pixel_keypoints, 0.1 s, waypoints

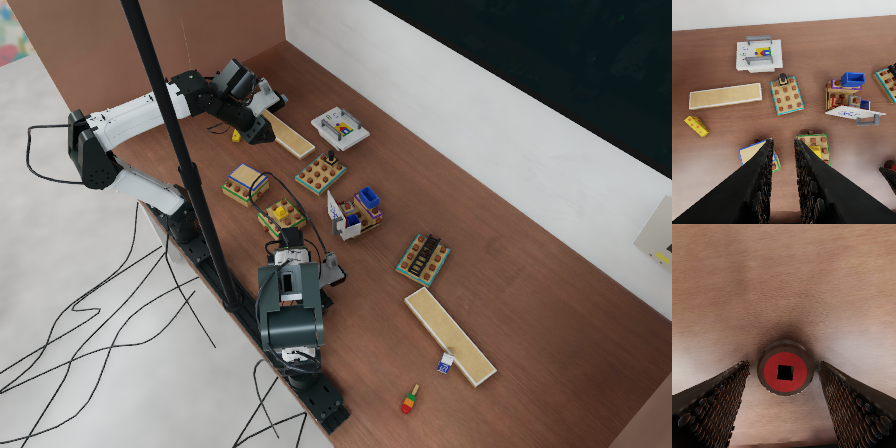R -52 186 1165, 22 44 87, 53 69 -49, 72. L -169 -225 1180, 47 19 86, 58 67 -47, 24. Camera 1070, 0 -59 -81

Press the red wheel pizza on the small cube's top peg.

R466589501471595499488634502 L403336499438374499427356501
